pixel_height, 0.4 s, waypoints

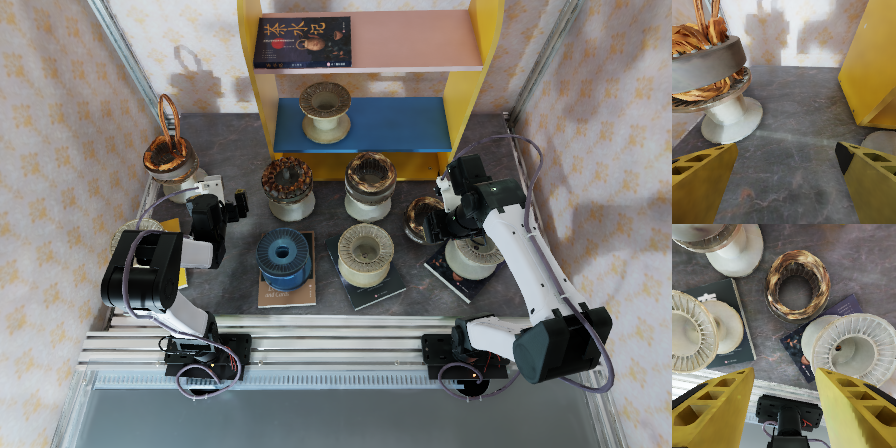R 240 769 403, -7 97 24, 98 3 18, 58. L -327 860 568, -15 38 91, 99 1 15, 93. Camera 949, -1 87 48, 100 1 0

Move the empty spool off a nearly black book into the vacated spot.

R397232165501468497499 L220195088500500500500
